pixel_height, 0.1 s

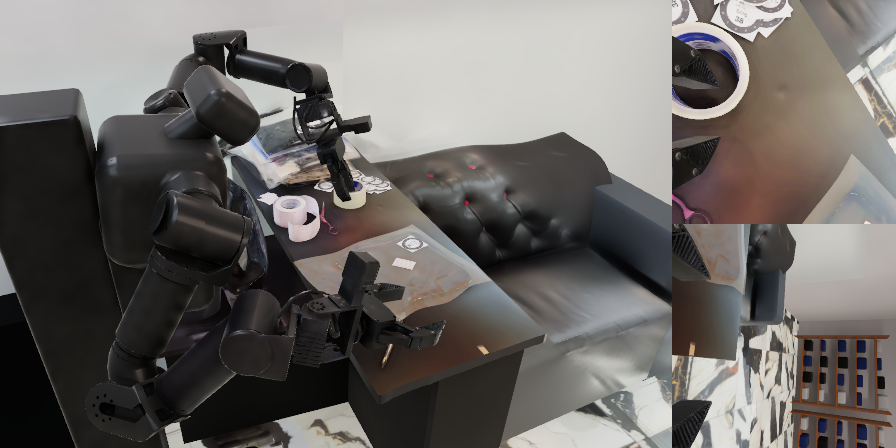R 167 680 775, 81 26 52, 54 -1 -84, 103. L 36 797 1383, 34 94 -6, -21 1 -98, 47. Camera 844, 0 54 84, 100 0 0

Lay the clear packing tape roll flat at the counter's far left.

L347195042499500500455
